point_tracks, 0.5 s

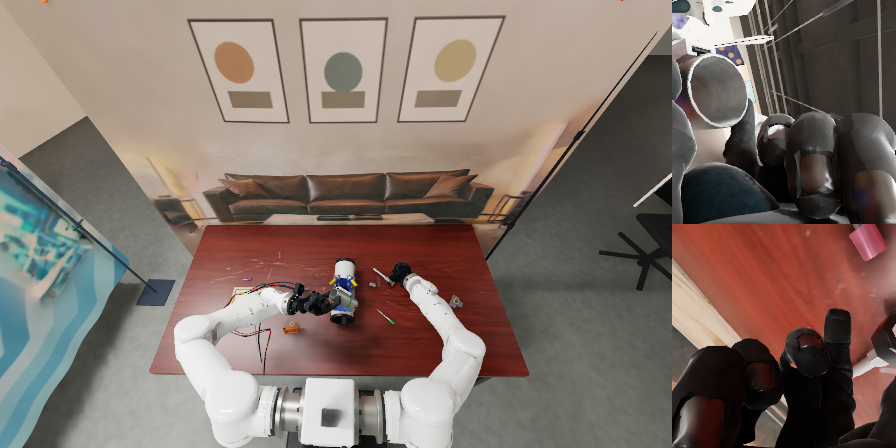R 321 277 1374, 17 60 78, 20 76 -62, 32, tips -55 -133 168, -28 -171 163, -30 -151 102, -14 -149 95, -3 -130 70. L -6 264 1056, 82 -36 44, 51 13 -85, 42, tips -33 126 204, -16 173 194, -1 133 118, 2 131 100, 14 126 83. Camera 1282, -2 -63 -77
0: (401.5, 268.7, 1.280)
1: (399.4, 275.6, 1.390)
2: (403.0, 284.9, 1.358)
3: (-0.055, -0.133, 0.168)
4: (-0.028, -0.171, 0.163)
5: (-0.030, -0.151, 0.102)
6: (-0.014, -0.149, 0.095)
7: (-0.003, -0.130, 0.070)
10: (306.9, 309.3, 1.003)
11: (338.6, 296.5, 1.030)
12: (330.3, 290.9, 1.083)
13: (-0.033, 0.126, 0.204)
14: (-0.016, 0.173, 0.194)
15: (-0.001, 0.133, 0.118)
16: (0.002, 0.131, 0.100)
17: (0.014, 0.126, 0.083)

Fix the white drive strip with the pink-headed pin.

0: (401.6, 269.3, 1.282)
1: (399.6, 276.0, 1.392)
2: (403.4, 285.7, 1.358)
3: (-0.055, -0.134, 0.168)
4: (-0.027, -0.170, 0.162)
10: (306.9, 309.4, 1.003)
11: (337.7, 295.9, 1.036)
12: (331.2, 291.5, 1.077)
14: (-0.016, 0.174, 0.194)
